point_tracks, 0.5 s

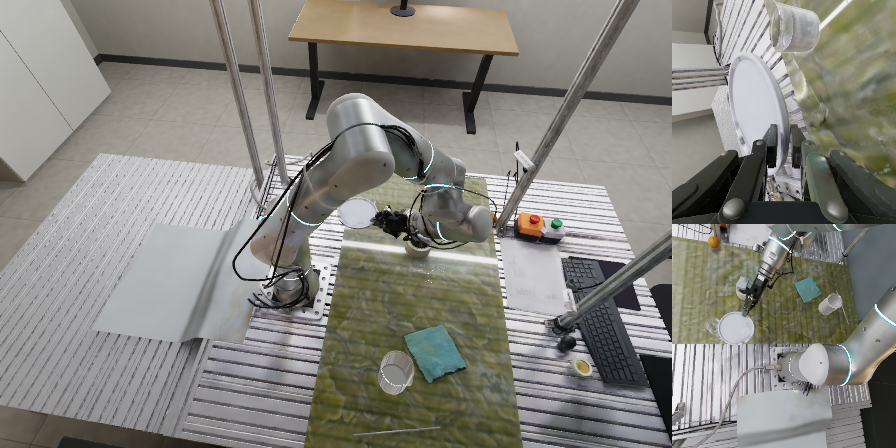R 142 -9 1290, -60 -2 80, 48 79 38, 12. Camera 1150, 0 -61 -79
0: (398.7, 222.1, 1.194)
1: (372.6, 218.0, 1.284)
2: (376.3, 224.9, 1.296)

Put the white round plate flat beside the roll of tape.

0: (417.5, 253.6, 1.211)
1: (393.6, 246.0, 1.310)
2: (395.5, 250.5, 1.317)
